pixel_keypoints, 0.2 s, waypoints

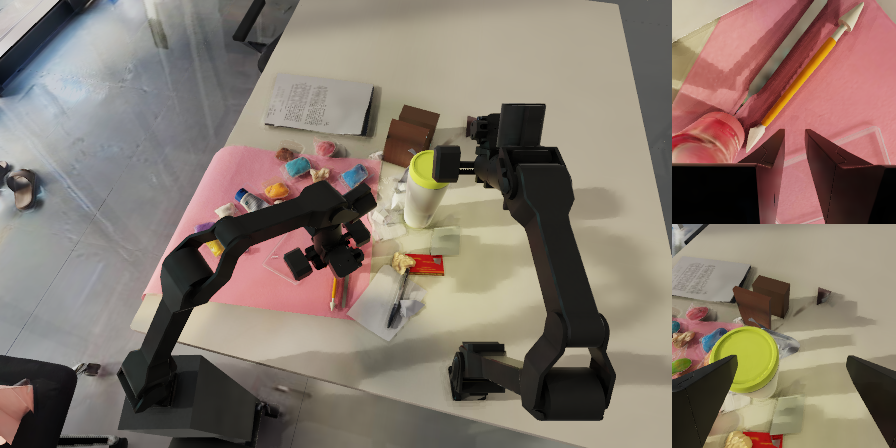R 263 -124 741, 1 -31 95, 100 0 -1, 86. L -18 86 896, 0 52 86, -85 45 -27, 15. Camera 856, 0 -51 -86

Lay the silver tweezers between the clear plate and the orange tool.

R662419500 L501528490492569493510562489
